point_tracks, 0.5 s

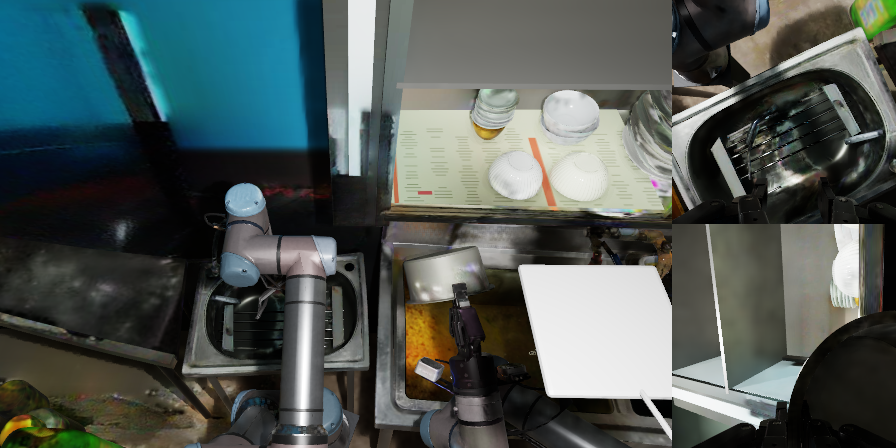R 215 117 870, -15 -98 12, -3 12 99, 12. L -173 119 1229, 3 54 84, -90 -35 25, 44. Camera 1340, -2 -60 -80
0: (470.5, 359.8, 0.856)
1: (460.8, 290.6, 0.854)
2: (455.8, 290.4, 0.886)
10: (258.7, 247.8, 1.128)
11: (255.2, 267.2, 1.237)
12: (277.5, 276.8, 1.221)

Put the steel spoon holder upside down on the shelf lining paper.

0: (456.5, 296.6, 0.890)
1: (466.5, 244.9, 0.817)
2: (464.6, 238.2, 0.834)
10: (258.7, 247.9, 1.128)
11: (255.2, 267.3, 1.237)
12: (277.5, 276.8, 1.221)
